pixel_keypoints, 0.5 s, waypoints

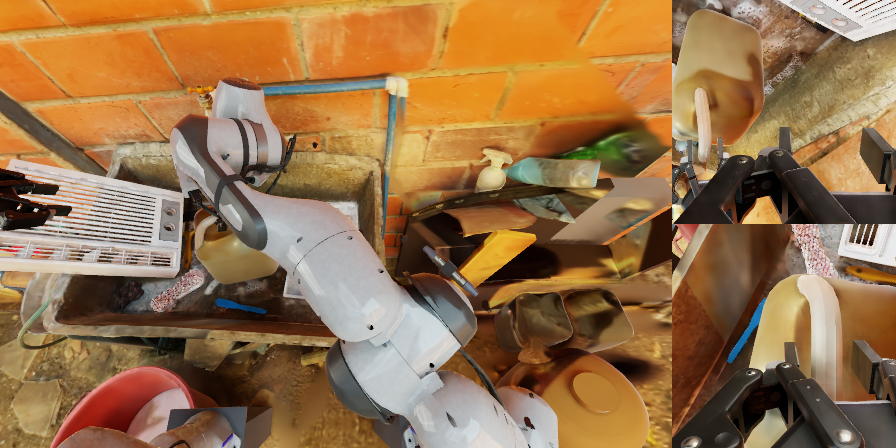R -289 -9 728, -36 69 62, -45 -72 53, 46. L -556 -47 586, 34 0 94, -66 -71 24, 56. Camera 950, 5 -46 -89

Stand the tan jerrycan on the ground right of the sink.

R390436490386498508383489475 L138457500217447499231483501
